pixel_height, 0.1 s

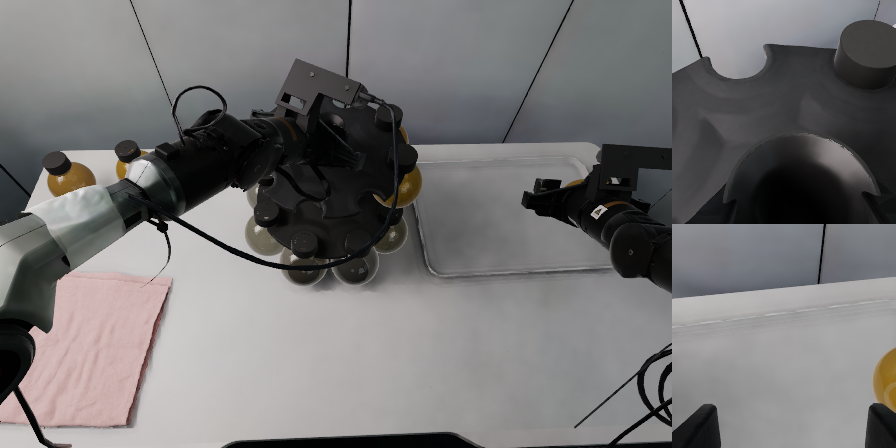R 359 508 404, 7 56 82, 100 0 -8, 63. L -2 436 440, 42 58 69, 86 -1 -51, 38. Camera 687, 2 84 55, 100 -2 0

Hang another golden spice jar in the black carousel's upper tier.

R579185169501509499501 L329134251500490501497
